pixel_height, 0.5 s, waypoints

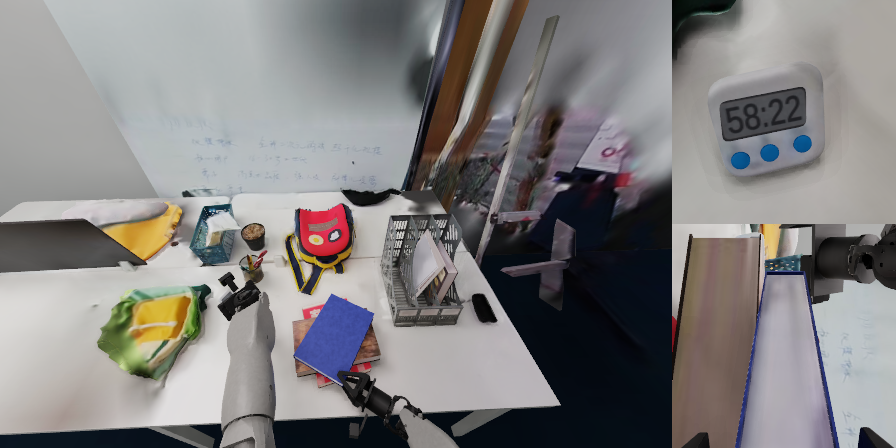R 13 826 242, -86 0 51, 0 -100 0, 51. L -367 820 498, -56 66 49, 65 -1 76, 88. Base. Camera 913, 0 67 74, 100 0 0

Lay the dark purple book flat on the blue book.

R376382087482516513501 L236298093501500500501 B500500500
